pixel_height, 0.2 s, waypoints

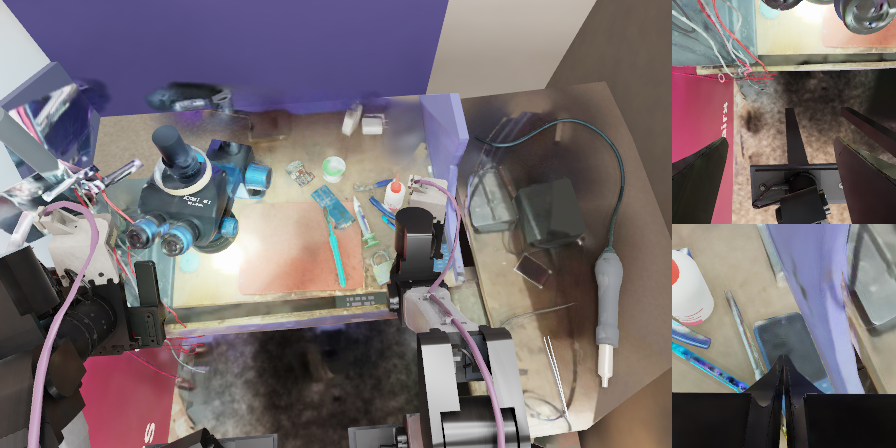R 168 825 364, 33 47 82, 95 -17 -28, 0. L -275 589 139, -4 79 61, 100 0 6, 79. Camera 884, -1 91 41, 100 1 0

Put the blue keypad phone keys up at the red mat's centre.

R428218065503501500500 L129313295500500500501
